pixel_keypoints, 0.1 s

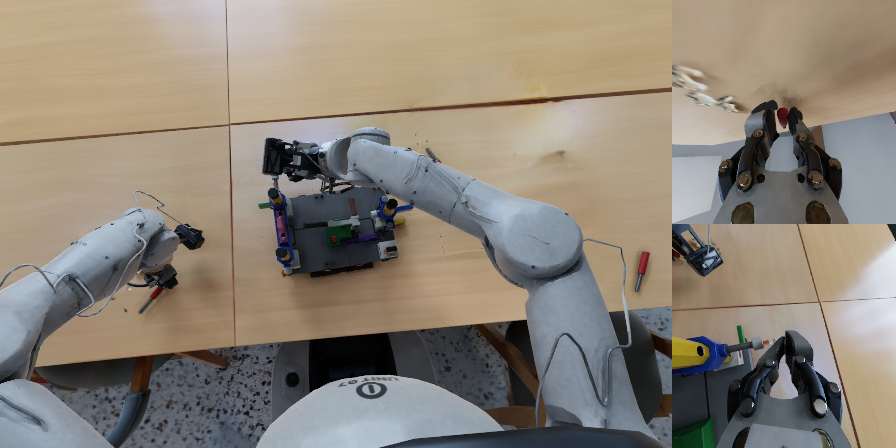R -136 -142 798, -82 -7 57, 9 -100 0, 0. L -431 147 874, -26 50 83, 78 61 -12, 14. Camera 909, 0 -21 -98

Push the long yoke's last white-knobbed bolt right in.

R482406500441414500441401500 L324558509335591509329584507
